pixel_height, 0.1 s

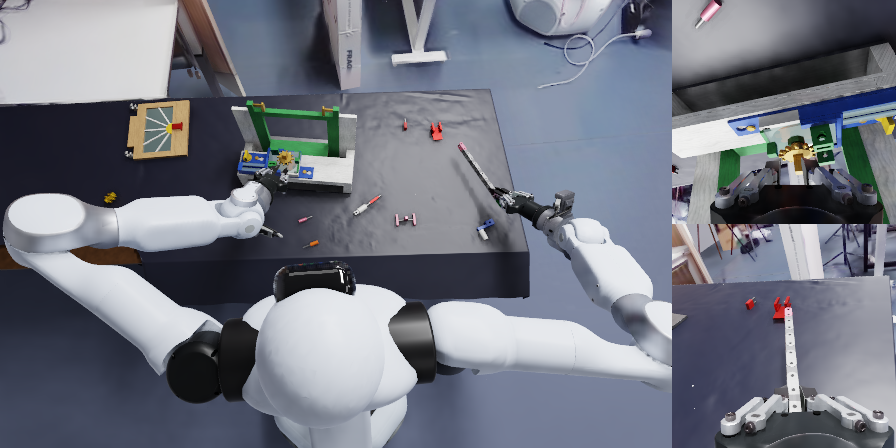R 451 1086 496, -44 55 71, 89 22 39, 12. L -166 1009 530, 17 65 74, -96 -7 28, 22. Camera 1167, -1 94 34, 100 1 0

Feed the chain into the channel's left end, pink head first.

R487189096499493498488 L282167164496503504501
